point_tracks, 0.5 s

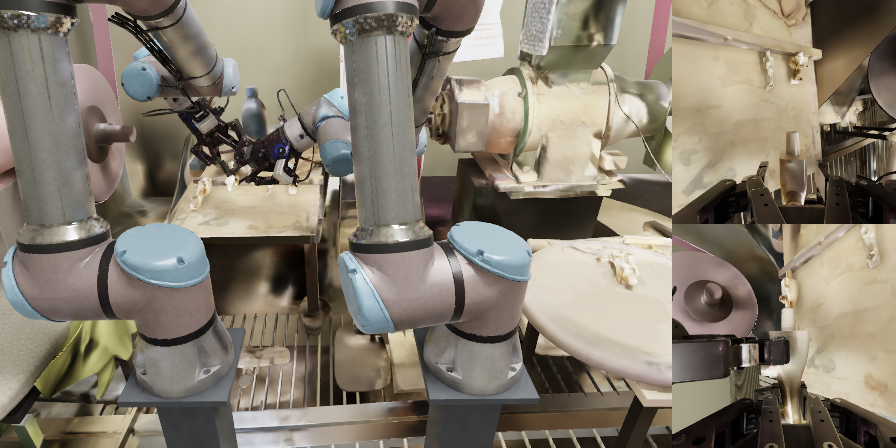R -235 -111 1110, -82 47 34, 57 74 35, 23. L -241 -143 1152, 54 75 39, 84 -42 -34, 53. Camera 565, -1 -88 -48
0: (275.6, 150.2, 1.070)
1: (230.0, 169.4, 1.103)
2: (241.8, 183.8, 1.118)
10: (205.4, 124.4, 1.105)
11: (248.8, 158.2, 1.140)
12: (225.7, 172.1, 1.164)

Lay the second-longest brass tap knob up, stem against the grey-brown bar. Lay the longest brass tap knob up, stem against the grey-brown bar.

0: (275.7, 150.2, 1.070)
1: (233.3, 173.3, 1.107)
2: (238.8, 180.0, 1.114)
10: (206.1, 125.6, 1.106)
11: (241.2, 164.2, 1.150)
12: (234.8, 168.2, 1.156)
